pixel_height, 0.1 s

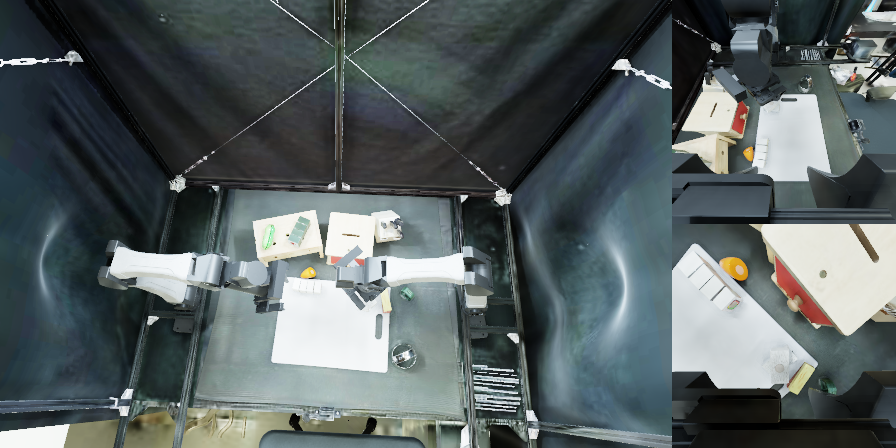R 106 1249 280, -7 99 16, 76 -5 64, 74. L -151 1118 255, 73 68 -6, -9 1 -100, 74. Camera 1353, 0 92 38, 100 0 0

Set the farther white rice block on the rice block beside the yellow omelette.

R372297131500501506499 L283295234500500500500
